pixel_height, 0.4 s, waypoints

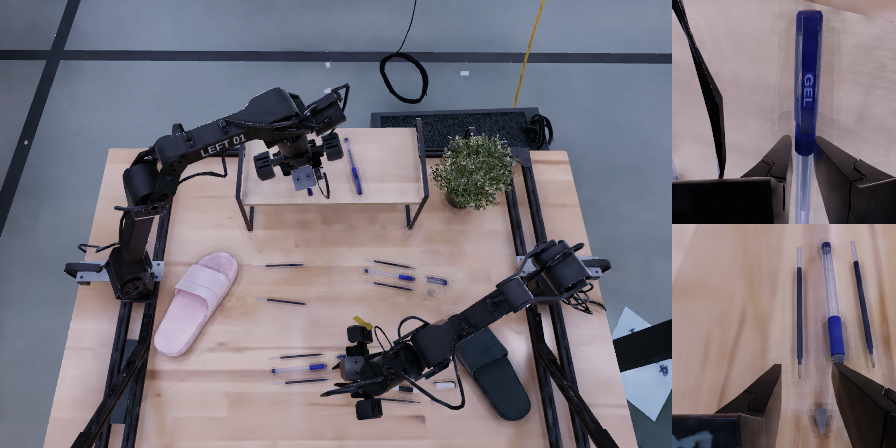R 14 1008 106, -70 71 -7, -10 -1 99, 25. L -63 867 517, 9 98 16, -96 13 -25, 9. Camera 1051, 1 91 41, 100 -1 0

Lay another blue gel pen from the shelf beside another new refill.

R339377043500500500501 L316220193487450483491
